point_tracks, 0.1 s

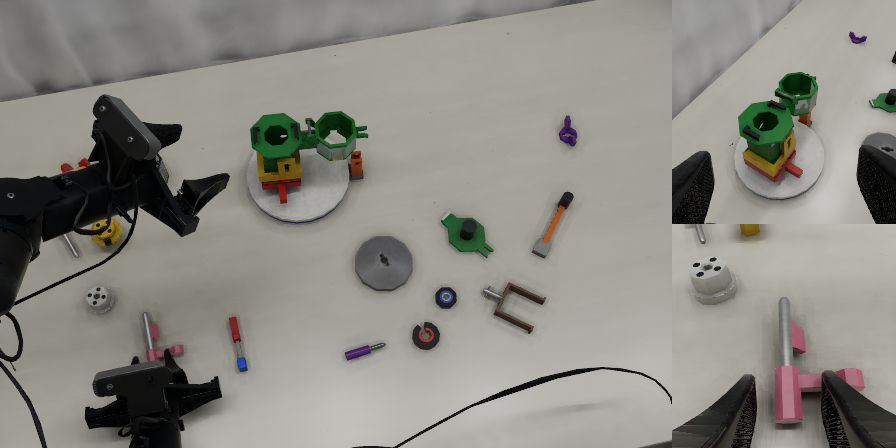R -239 183 979, -23 -51 83, 97 -20 14, 34. L -161 -74 848, 64 -32 69, 67 67 -31, 79. Camera 986, 0 -42 -91
0: (155.6, 432.7, 0.879)
1: (132.5, 369.0, 0.975)
2: (173.8, 359.7, 0.982)
10: (102.9, 189.7, 0.765)
11: (221.4, 187.4, 0.833)
12: (167.4, 131.0, 0.864)

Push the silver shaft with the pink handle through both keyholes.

0: (155.4, 432.7, 0.879)
1: (145.3, 366.2, 0.977)
2: (160.6, 362.7, 0.980)
10: (102.9, 189.7, 0.765)
11: (221.6, 187.6, 0.833)
12: (167.2, 130.7, 0.864)
